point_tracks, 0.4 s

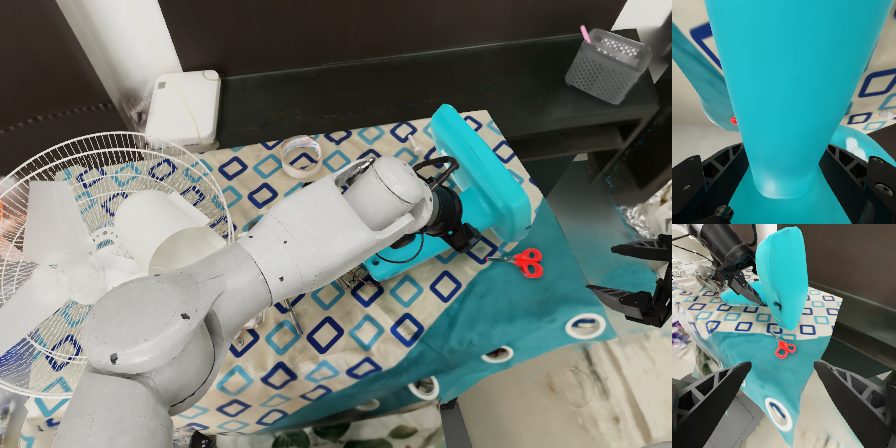R 407 73 713, -57 -10 82, 65 -66 37, 82. L 217 -13 798, 63 6 77, -46 -77 44, 65. Camera 778, 0 -49 -87
0: (704.4, 290.2, 0.615)
1: (592.9, 297.3, 0.695)
2: (622.9, 249.6, 0.732)
10: (431.6, 209.8, 0.705)
11: (451.4, 197.1, 0.817)
12: (481.0, 235.8, 0.779)

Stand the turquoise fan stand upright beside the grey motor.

0: (704.1, 290.2, 0.615)
1: (592.5, 297.5, 0.695)
2: (622.8, 249.4, 0.732)
10: (432.6, 206.8, 0.702)
11: (460.0, 202.8, 0.803)
12: (475.5, 222.9, 0.784)
